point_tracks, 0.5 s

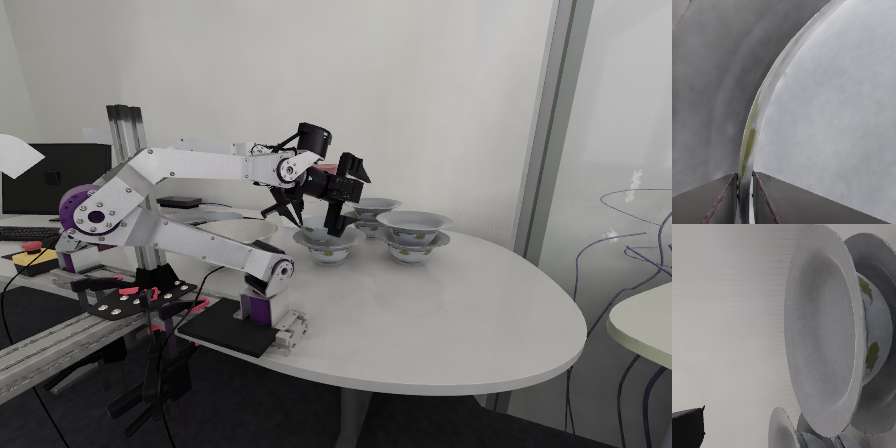R 62 -56 645, 68 16 71, -25 97 2, 89. L -111 2 839, 43 84 33, 87 -48 9, 5. Camera 348, 0 -96 -27
0: (326.0, 186.8, 0.559)
1: (367.9, 177.6, 0.644)
2: (356.3, 222.4, 0.646)
10: (280.6, 190.0, 0.799)
11: (303.5, 222.6, 0.840)
12: (296.2, 226.5, 0.837)

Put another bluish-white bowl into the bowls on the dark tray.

0: (326.0, 186.8, 0.559)
1: (367.9, 177.7, 0.644)
2: (356.3, 222.5, 0.645)
10: (277.6, 179.1, 0.790)
11: (301.5, 212.1, 0.831)
12: (295.8, 215.4, 0.829)
